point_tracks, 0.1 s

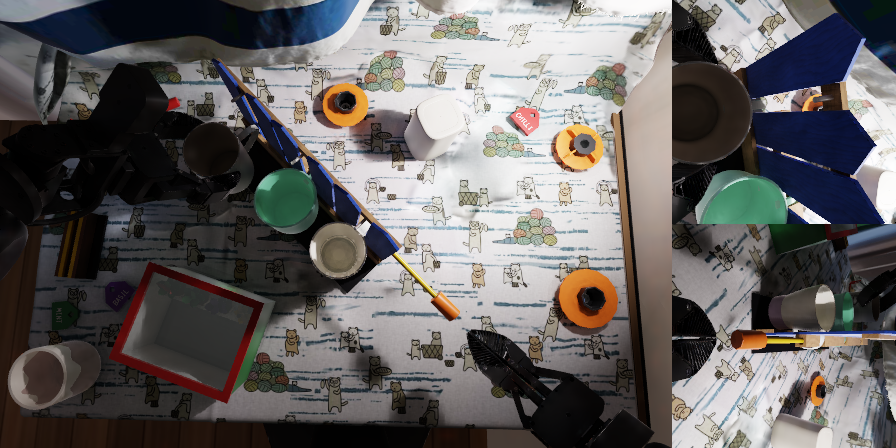R 193 159 563, -59 -52 62, 72 -69 10, 0. L -170 -100 586, 49 -22 85, 58 81 -12, 80. Camera 691, -1 -15 -99
0: (556.2, 409.0, 0.489)
1: (471.0, 344.7, 0.562)
2: (480.9, 334.3, 0.564)
10: (143.8, 161.8, 0.485)
11: (236.7, 181.8, 0.580)
12: (199.2, 127.3, 0.592)

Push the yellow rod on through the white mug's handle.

0: (556.3, 408.8, 0.489)
1: (471.0, 344.5, 0.562)
2: (480.9, 334.1, 0.564)
10: (147.3, 159.3, 0.486)
11: (231.9, 168.0, 0.584)
12: (209.8, 135.9, 0.591)
